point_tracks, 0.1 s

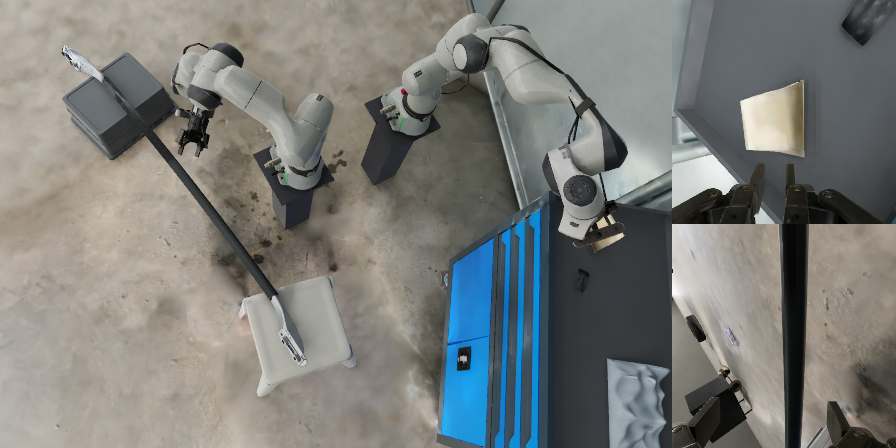R -611 -282 2061, -36 91 22, 50 -1 86, 88. L 727 -14 1416, 50 18 85, -83 38 41, 21. Camera 2312, 10 -30 -95
0: (196.7, 128.2, 2.035)
1: (178.1, 154.4, 2.015)
2: (197.9, 157.1, 2.108)
10: (588.9, 210.4, 1.315)
11: (584.3, 221.9, 1.425)
12: (599.2, 216.4, 1.408)

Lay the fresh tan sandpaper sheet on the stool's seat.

0: (196.7, 128.2, 2.035)
1: (178.2, 154.4, 2.015)
2: (197.9, 157.1, 2.108)
10: (589.0, 211.3, 1.316)
11: (584.3, 222.7, 1.426)
12: (599.1, 217.3, 1.410)
